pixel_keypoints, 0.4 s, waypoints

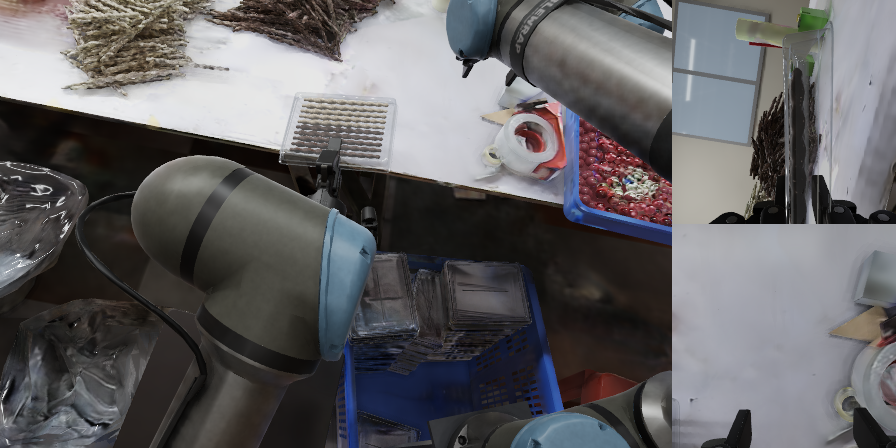R 254 -250 795, -7 28 96, 98 18 2, 70. L -1 -131 825, 15 -88 46, 7 47 88, 19. Camera 745, 10 -44 -89

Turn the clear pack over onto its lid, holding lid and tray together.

R681207500625273500675287500 L491447425508359416498350444
